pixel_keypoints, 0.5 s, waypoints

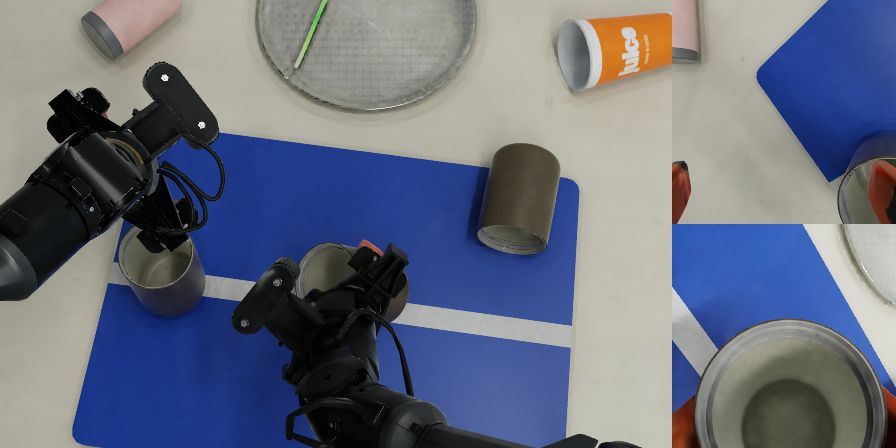R 6 59 947, 0 -38 93, 61 -73 -30, 75. L -191 -54 905, -7 -10 99, 62 78 13, 99. Camera 993, 0 -37 -93

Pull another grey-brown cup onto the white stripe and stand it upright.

R496658498446585482525559513 L277421499340486499255332498
